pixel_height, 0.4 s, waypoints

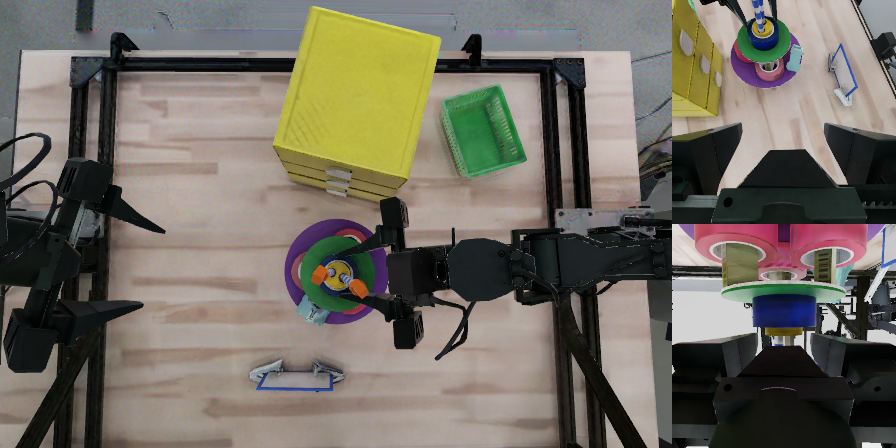R 22 500 -29, -94 34 -9, 9 0 -100, 49. L -202 398 -15, 59 79 -16, -25 -1 -97, 78. Camera 699, 2 100 8, 100 -2 0

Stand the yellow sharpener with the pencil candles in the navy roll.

R368274208500500500504 L142267300500500500501
